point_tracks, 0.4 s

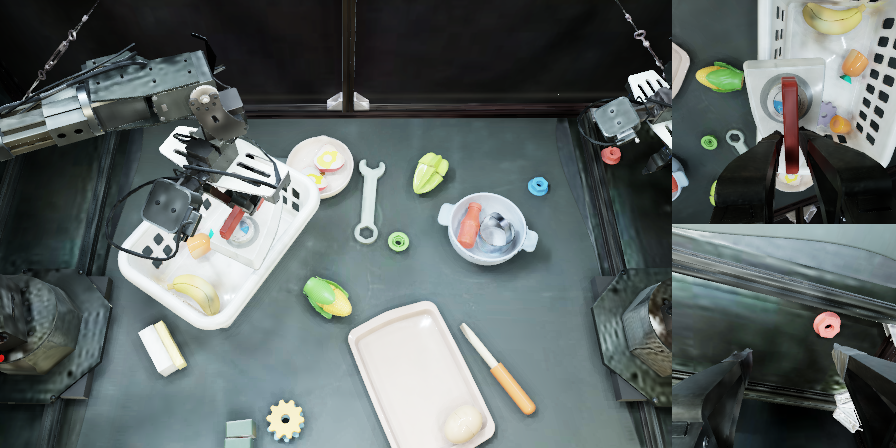R 481 -115 892, 1 44 90, -27 -87 42, 61. L -119 -23 718, 2 53 84, -89 -37 26, 10. Camera 851, -1 -44 -90
0: (677.9, 104.3, 0.784)
1: (650.2, 172.8, 0.874)
2: (624.9, 131.4, 0.909)
10: (225.4, 145.4, 0.617)
11: (233.4, 202.1, 0.722)
12: (253.1, 210.7, 0.715)

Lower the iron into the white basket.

0: (677.9, 104.2, 0.784)
1: (650.3, 172.7, 0.874)
2: (625.0, 131.4, 0.909)
10: (216.4, 148.5, 0.669)
11: (227.9, 200.8, 0.775)
12: (239.3, 207.2, 0.769)
